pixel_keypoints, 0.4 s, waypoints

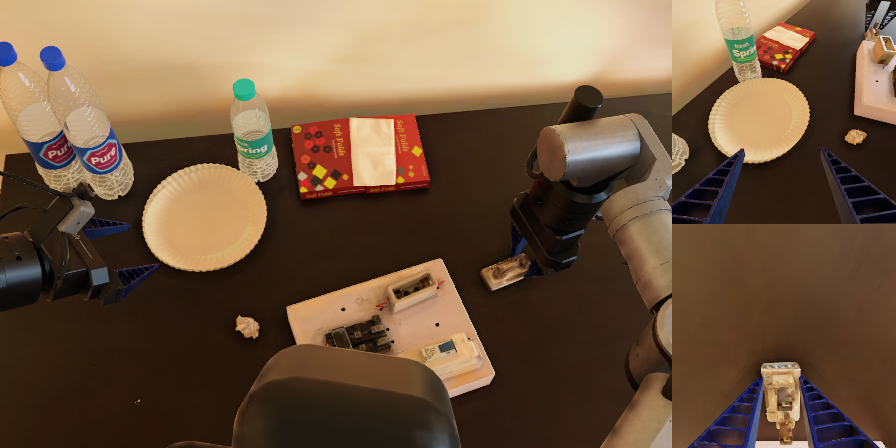R 283 60 1089, -4 50 86, 39 80 -45, 36. L -268 30 974, 68 -18 71, 61 68 -40, 77. Camera 994, 0 -49 -87

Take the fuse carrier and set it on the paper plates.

R713488479686541474693558489 L230558504331569502299496501
